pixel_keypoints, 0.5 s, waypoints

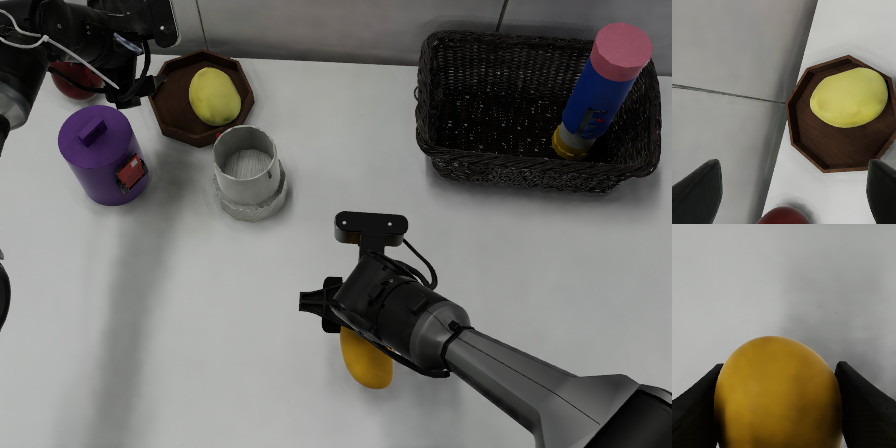R 35 93 910, 1 15 99, 100 5 -1, 57. L -214 -204 925, 28 -15 95, 21 97 10, 75. Camera 951, 0 -41 -91

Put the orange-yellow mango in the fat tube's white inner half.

R531588488481580483541577496 L253220499322294499303164499
